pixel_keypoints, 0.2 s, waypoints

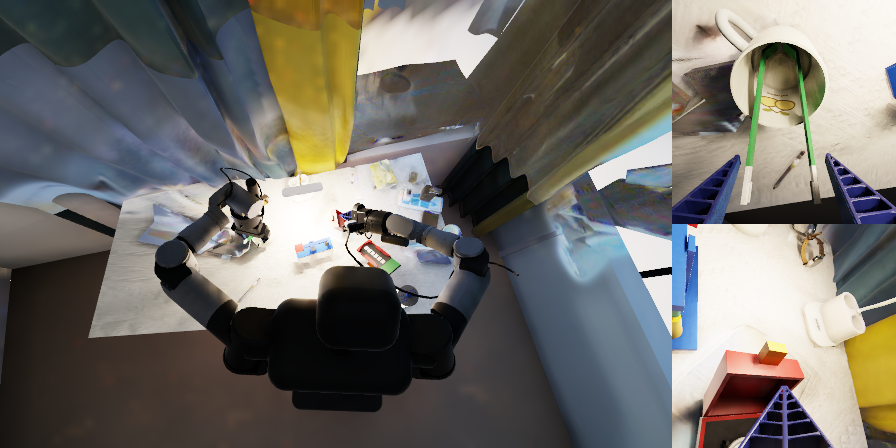R 23 -35 1259, -77 -11 63, -12 -94 -31, 0. L -316 59 1199, -6 45 89, 97 23 -5, 75. Camera 1297, 1 -30 -95

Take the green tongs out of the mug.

R530492500506491500505484500 L413505509426528509412523508
